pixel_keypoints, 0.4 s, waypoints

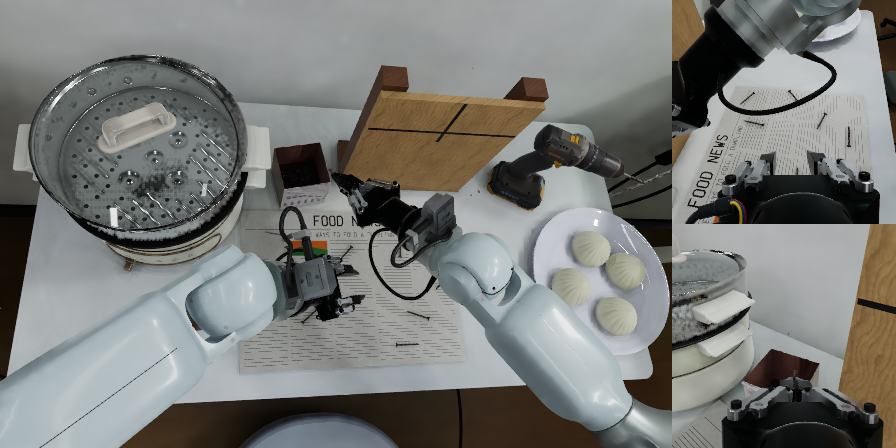R 0 -81 807, -66 -49 57, 74 -55 39, 5. L 35 99 757, 51 9 85, 24 94 -24, 37. Camera 864, 18 -33 -92

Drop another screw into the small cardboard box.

R529455490476412492484403489 L514637555552657546545612546
